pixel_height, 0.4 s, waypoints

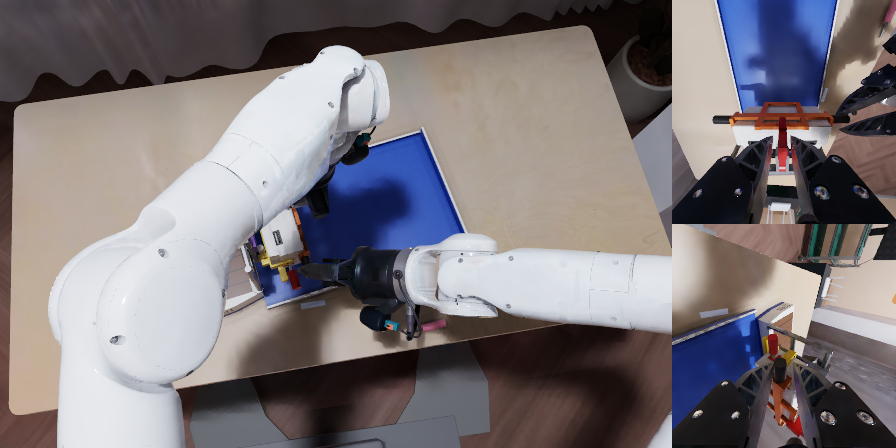R -38 845 212, -82 54 17, -57 -80 -18, 23. L -68 788 306, -26 96 -9, 31 -1 -95, 18. Camera 999, 0 95 32, 100 0 0

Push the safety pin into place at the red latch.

R326267168500500500499 L294188238500500500501
